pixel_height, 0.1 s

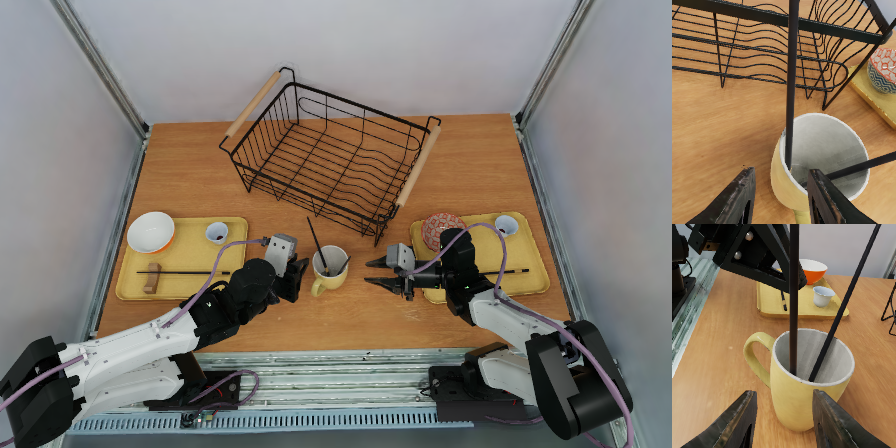R 56 807 335, -97 21 13, 11 -11 99, 31. L -96 799 359, 50 48 73, 87 -21 -46, 29. Camera 951, -2 87 49, 100 2 0

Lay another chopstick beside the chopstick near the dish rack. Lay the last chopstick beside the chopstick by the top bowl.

R369268155505501503501 L302254168507501495501
